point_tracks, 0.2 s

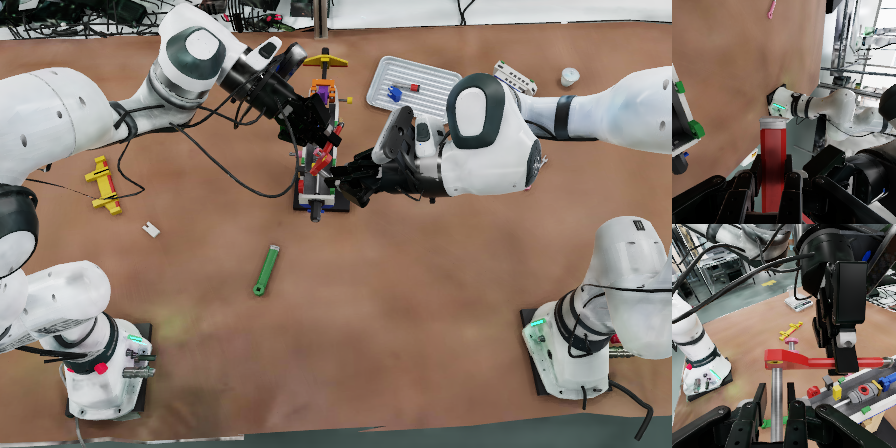R -2 -85 940, -84 1 55, 36 -75 56, 24. L -10 -155 980, 77 57 28, 53 -35 -77, 24. Camera 1221, 0 -43 -90
0: (393.8, 173.5, 0.874)
1: (330.4, 186.0, 0.927)
2: (339.1, 169.2, 0.952)
10: (280.1, 103.0, 0.947)
11: (336.9, 137.3, 0.963)
12: (324.7, 148.2, 0.998)

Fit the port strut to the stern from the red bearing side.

0: (407.2, 172.4, 0.863)
1: (342.3, 185.2, 0.916)
2: (350.8, 168.0, 0.941)
10: (279.9, 102.8, 0.947)
11: (333.3, 140.2, 0.972)
12: (327.9, 145.1, 0.988)
